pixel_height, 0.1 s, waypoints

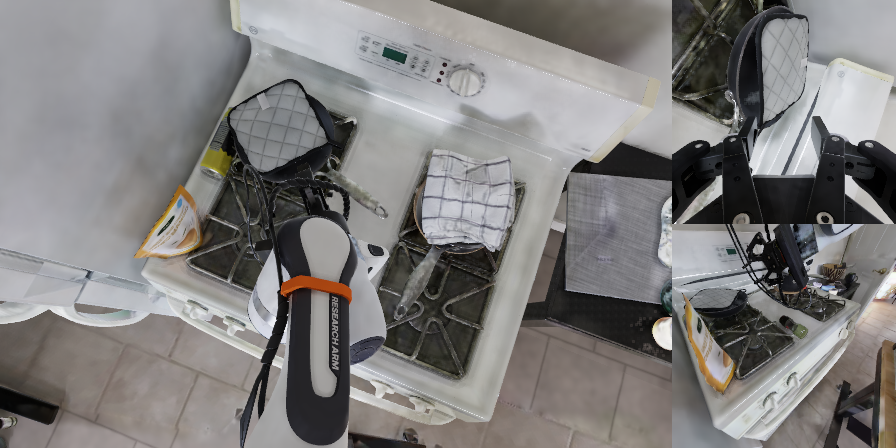R -44 775 260, -23 49 84, -28 -86 43, 53. Camera 954, 0 97 23, 100 0 0

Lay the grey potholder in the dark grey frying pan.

R309183173497500500499
